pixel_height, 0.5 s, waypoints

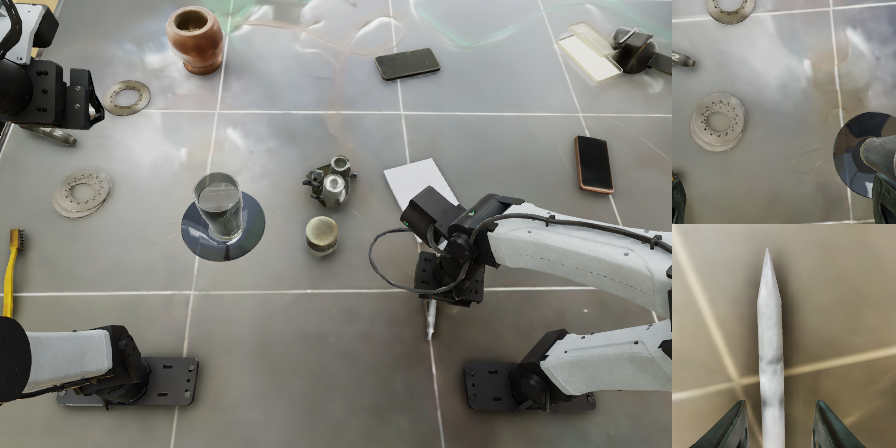R 204 701 227, 1 100 -3, 98 -2 -20, 33. L -330 430 373, 1 88 48, 100 0 -2, 94. Camera 720, 4 89 46, 100 -4 0

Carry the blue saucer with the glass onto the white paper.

R395276078537519520501 L102156191499519452451
